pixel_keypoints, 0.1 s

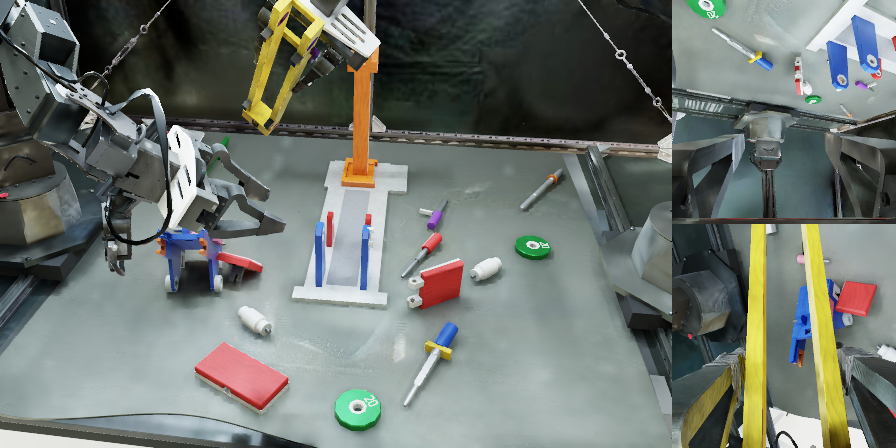R -69 -185 790, -50 50 71, 76 64 8, 48. L -73 -15 681, 74 38 55, -32 -52 79, 62. Camera 587, 0 -83 -56

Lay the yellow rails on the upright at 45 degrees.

R523157437451274416464296404 L341405505433446505450510502
